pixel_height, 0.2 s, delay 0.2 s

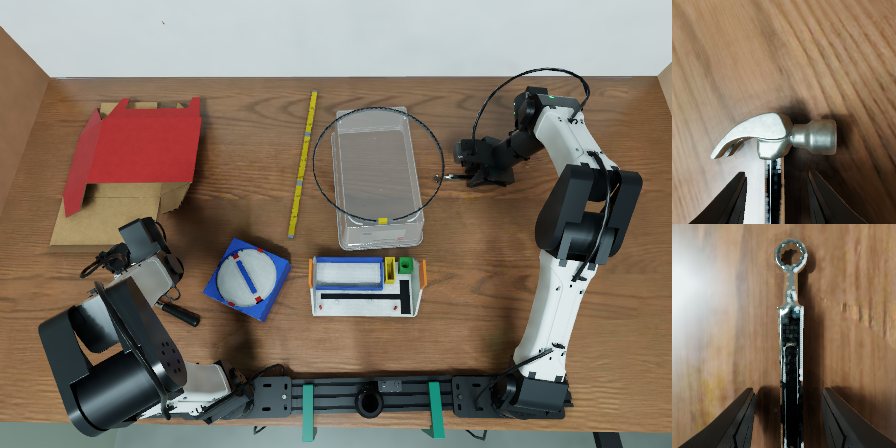R 299 806 435, -42 91 -1, 1 2 100, 35. L -423 800 171, -63 78 -3, 40 35 85, 33. Camera 820, -2 93 37, 100 2 0

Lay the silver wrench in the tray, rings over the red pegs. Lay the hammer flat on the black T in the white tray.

R472176017501500500465 L140293017500500499467
